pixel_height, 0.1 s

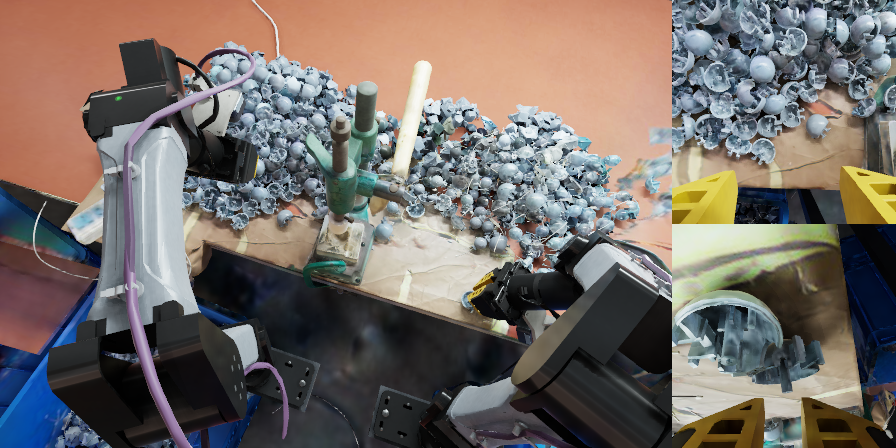R 258 660 202, -46 86 22, -61 -13 -78, 14. L -170 480 365, 15 87 47, 97 -4 -24, 48. Camera 702, 0 88 47, 100 0 0

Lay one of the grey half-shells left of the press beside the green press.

R479295046498499501505 L241171194515487501499
